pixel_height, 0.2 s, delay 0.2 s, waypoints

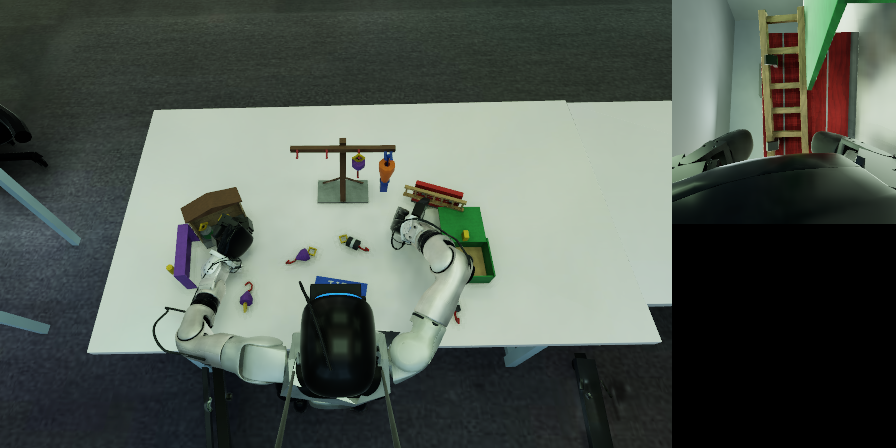R 221 924 555, 55 0 84, -1 100 1, 44, tips -30 60 130, -31 111 124, -56 44 53. L -310 932 508, -51 44 74, 82 0 57, 27, tips 23 66 122, 29 104 124, 53 41 49. Camera 995, -2 88 48, 100 2 0

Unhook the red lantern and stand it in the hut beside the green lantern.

R423206070500501500505t500501500i500499500 L227223055500500499486t500500500i500501500
